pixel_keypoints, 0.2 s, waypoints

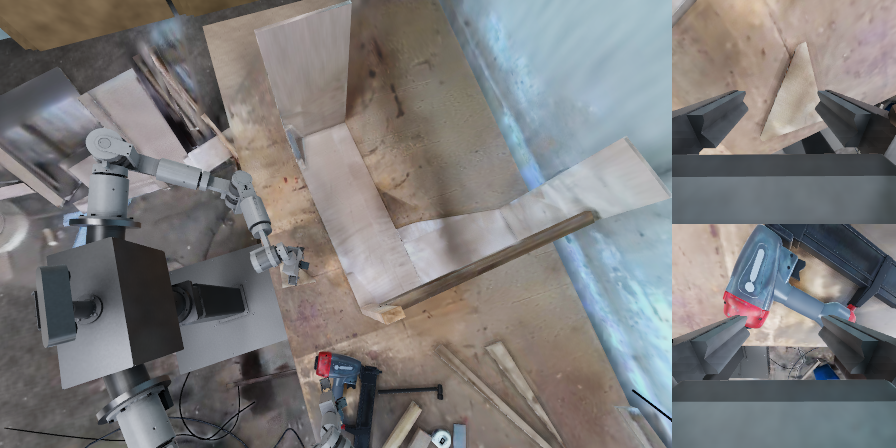R -18 603 1135, 0 20 98, 31 93 -19, 74. L -149 178 1304, 3 28 96, -19 95 -27, 73. Camera 1404, 0 -23 -97

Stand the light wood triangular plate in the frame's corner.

R494773500 L454532451456562454462523458
